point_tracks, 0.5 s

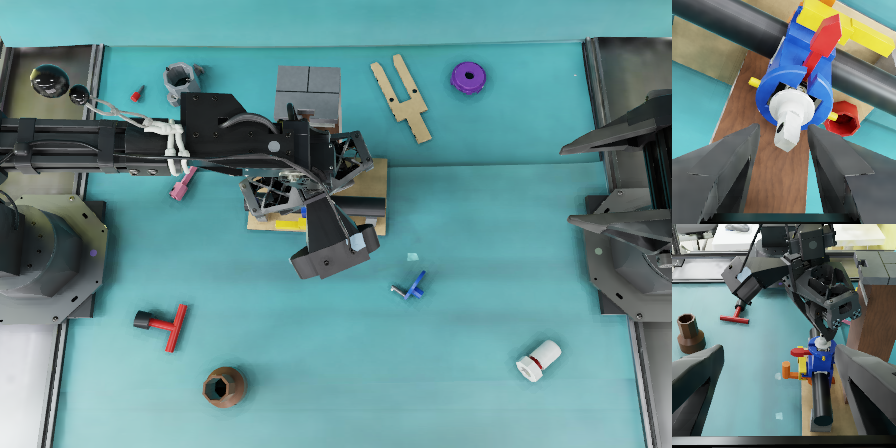R 219 -37 458, -98 4 19, 1 -96 27, 60. L -29 -51 668, 5 8 100, -92 40 1, 25. Camera 784, -2 -26 -96
0: (728.3, 175.3, 0.435)
1: (583.5, 225.7, 0.447)
2: (573.3, 142.6, 0.469)
10: (303.9, 167.5, 0.548)
11: (298.0, 192.0, 0.668)
12: (329.6, 178.2, 0.668)

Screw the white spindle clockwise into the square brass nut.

0: (728.1, 175.5, 0.435)
1: (583.3, 226.1, 0.448)
2: (573.2, 142.3, 0.469)
10: (303.0, 170.5, 0.560)
11: (302.7, 191.2, 0.679)
12: (320.8, 183.5, 0.679)
